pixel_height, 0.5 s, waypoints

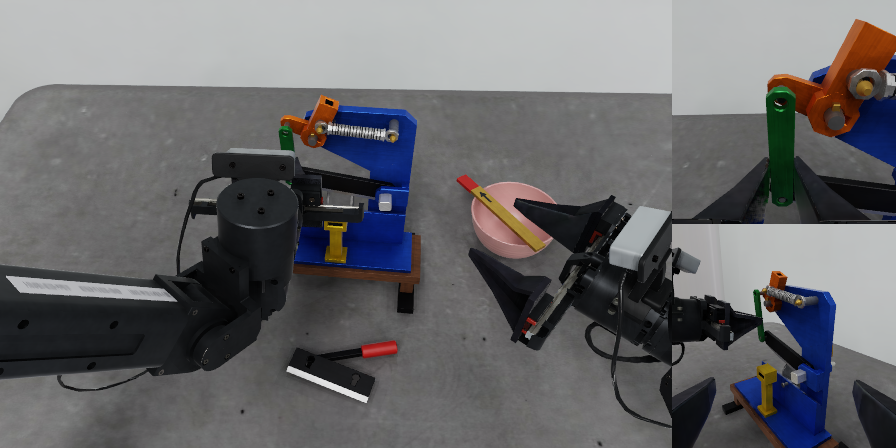R 155 406 358, -75 0 66, 66 1 75, 80. L -53 428 472, 9 14 99, 100 -2 -9, 14. Camera 618, 0 74 67, 100 0 0

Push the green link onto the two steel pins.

R503233213500500500501 L289165192495497500486
